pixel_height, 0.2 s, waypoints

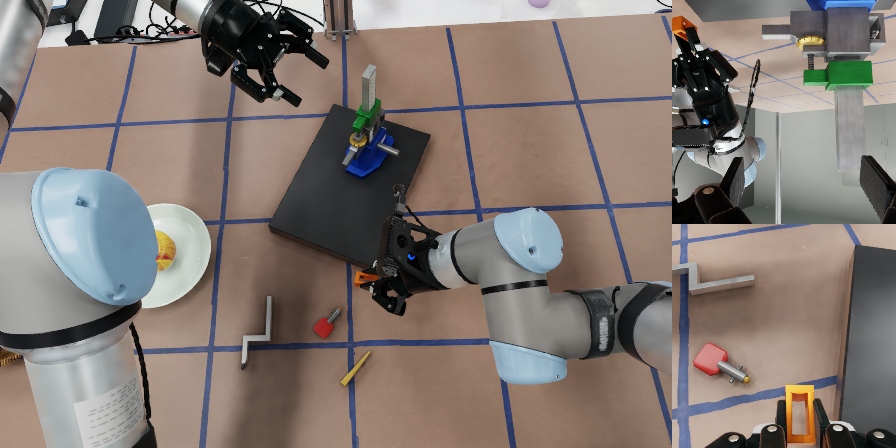R 16 756 239, -59 80 11, 18 0 98, 21. L -65 559 488, 80 39 -45, 49 0 87, 80. Camera 808, -5 91 41, 100 5 0

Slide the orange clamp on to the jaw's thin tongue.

R369278060500501500480 L313084249499501499499
